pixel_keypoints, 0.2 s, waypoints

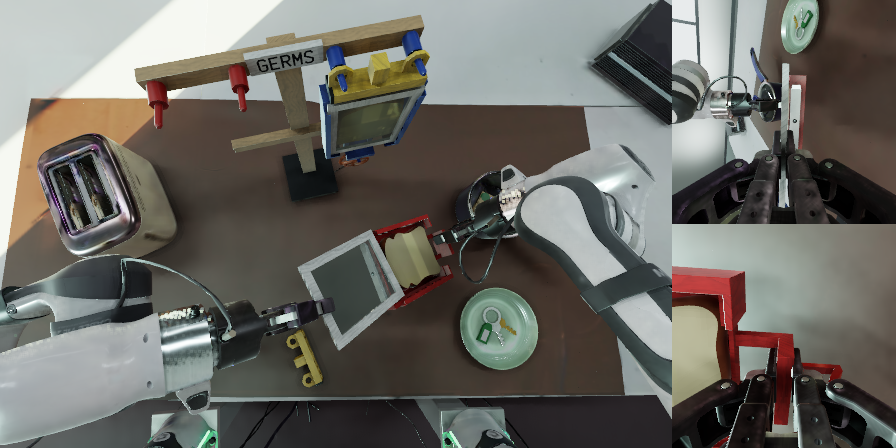R 246 34 661, -51 35 78, 75 -26 61, 12. L -17 128 439, 82 -8 57, -51 34 79, 6. Camera 763, 2 -15 -99

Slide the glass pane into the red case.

R651494500601524505607520495 L413666492486634493492632505
